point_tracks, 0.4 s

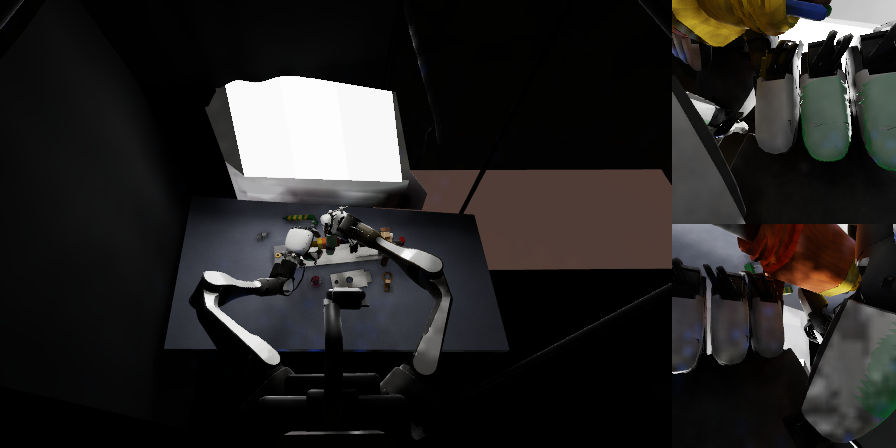R -24 77 1384, -46 74 48, 11 59 -80, 58, tips 28 115 72, 31 33 77, 19 75 5, 35 73 -7, 50 72 -24. L -64 73 1387, 87 -6 48, -10 -99 5, 41, tips 38 -111 67, 38 -45 70, 19 -76 8, 34 -74 -5, 46 -74 -24. Camera 1294, 1 -54 -84
0: (344.7, 220.7, 1.326)
1: (328.5, 238.2, 1.416)
2: (330.5, 251.4, 1.353)
3: (0.028, 0.115, 0.072)
4: (0.031, 0.033, 0.077)
5: (0.019, 0.075, 0.005)
6: (0.035, 0.073, -0.007)
7: (0.050, 0.072, -0.024)
10: (288.9, 246.4, 1.328)
11: (318.1, 235.4, 1.388)
12: (319.7, 251.6, 1.385)
13: (0.038, -0.111, 0.067)
14: (0.038, -0.045, 0.070)
15: (0.019, -0.076, 0.008)
16: (0.034, -0.074, -0.005)
17: (0.046, -0.074, -0.024)

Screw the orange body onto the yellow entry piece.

0: (345.4, 218.5, 1.323)
1: (329.3, 235.1, 1.418)
2: (331.7, 250.3, 1.348)
3: (0.028, 0.118, 0.072)
4: (0.031, 0.031, 0.078)
10: (288.9, 246.3, 1.328)
11: (318.6, 240.7, 1.387)
12: (319.1, 246.1, 1.386)
13: (0.038, -0.112, 0.067)
